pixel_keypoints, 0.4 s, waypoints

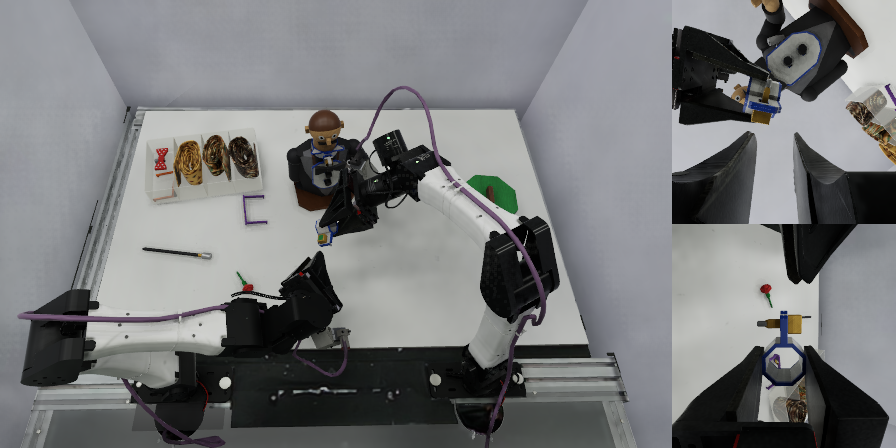R -10 0 892, -84 34 42, -54 -45 -70, 36. L -39 74 851, 42 -45 79, -67 43 61, 27. Camera 962, 3 -50 -87

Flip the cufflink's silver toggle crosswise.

R556468506501485481497475510 L444606525476564516484539507
